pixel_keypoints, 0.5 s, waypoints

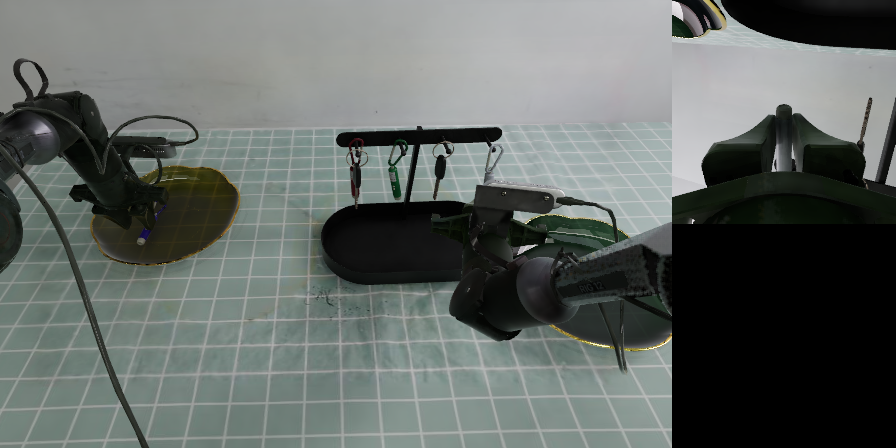R 221 -33 609, 27 -54 79, -96 -10 26, 13. L -329 -5 691, 2 58 82, -100 -4 5, 33. Camera 527, -1 -70 -71

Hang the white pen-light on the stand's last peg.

R649539504654467506640466501 L271423500288495500321496500
